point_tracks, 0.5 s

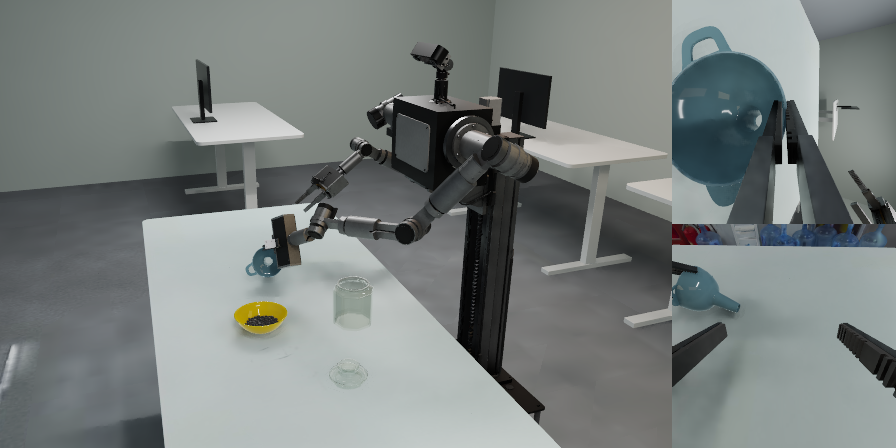R -121 -69 2277, -75 66 -6, -35 -31 88, 92. L -232 78 2071, -56 17 81, -15 -98 11, 3. Camera 902, 0 -94 -34
0: (327.4, 183.2, 2.284)
1: (307.4, 209.5, 2.227)
2: (298.1, 200.7, 2.326)
10: (283.8, 242.1, 1.974)
11: (265.3, 244.1, 2.072)
12: (266.2, 251.1, 2.069)

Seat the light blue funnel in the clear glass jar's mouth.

0: (327.3, 183.1, 2.282)
1: (307.2, 209.4, 2.225)
2: (297.9, 200.6, 2.324)
10: (284.0, 240.1, 1.972)
11: (265.6, 242.8, 2.070)
12: (266.4, 248.8, 2.068)
